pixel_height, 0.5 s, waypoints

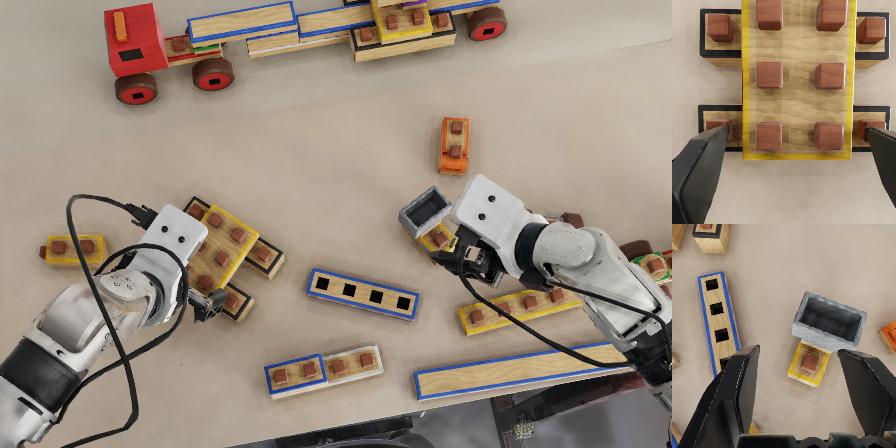R 120 823 260, -60 72 34, 48 -1 88, 47. L -160 871 228, 27 87 42, 84 0 -55, 77. Camera 929, 0 95 32, 100 0 0

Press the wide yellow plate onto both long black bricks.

R449236106500500500501 L182276081500500500502
